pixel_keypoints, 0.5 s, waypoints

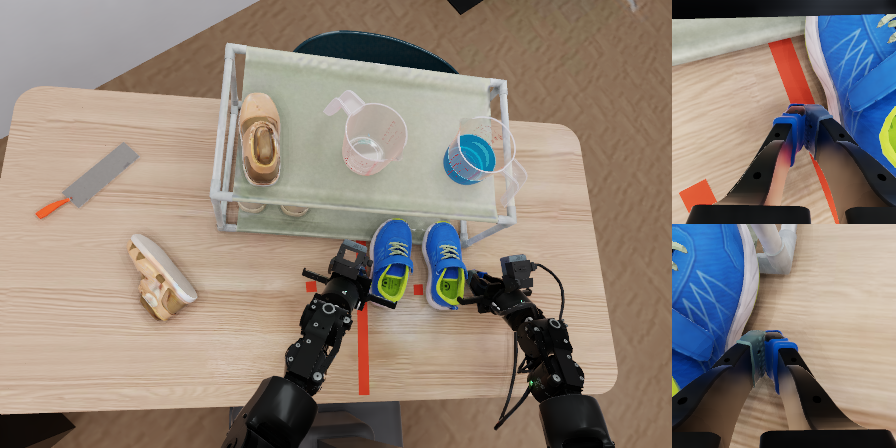R 262 100 903, -40 -44 81, 90 -3 43, 0. L 39 86 856, 26 -32 91, 93 33 -15, 0. Camera 864, 17 -27 -95

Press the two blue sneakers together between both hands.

R666631503619577502627576503 L523614529542573525532568525
